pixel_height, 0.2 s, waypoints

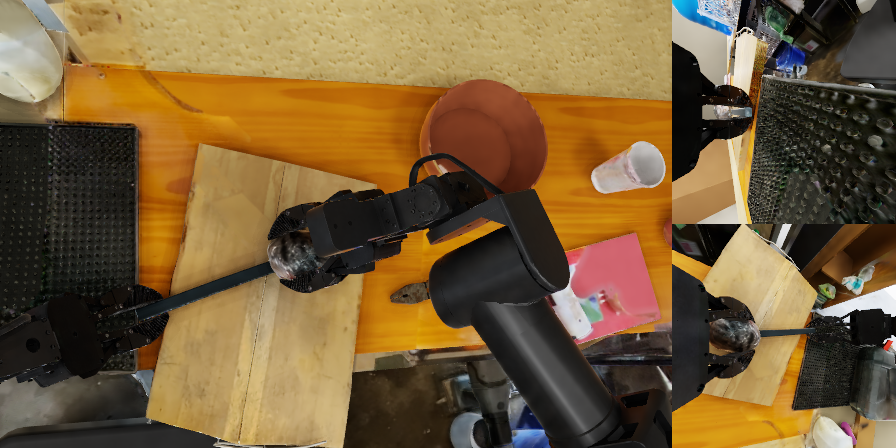R 190 807 115, -48 87 -15, -30 0 95, 49. L 31 830 46, 70 65 28, -37 0 93, 16. Camera 858, 30 94 19, 95 -30 0

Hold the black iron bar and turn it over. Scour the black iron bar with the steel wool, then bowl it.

R302247076500504500460 L151311035500500500484
